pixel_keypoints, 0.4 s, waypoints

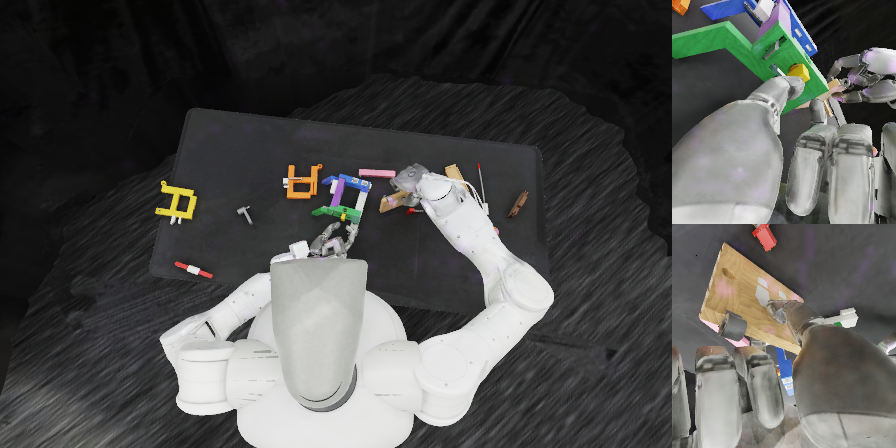R 201 -86 1289, 1 29 96, 34 90 -28, 10, tips -40 -86 194, -40 -102 194, -24 -78 98, -3 -82 92, 18 -87 80. L 21 6 1253, 36 -93 11, 92 33 -19, 17, tips -42 79 195, -42 103 194, -25 75 101, -5 78 96, 15 80 86. Camera 1288, -1 -30 -96

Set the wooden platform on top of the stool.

R572431484564450484566459486t500500500r500500500 L493559501514507499500499501t500501500i500499500l500500500
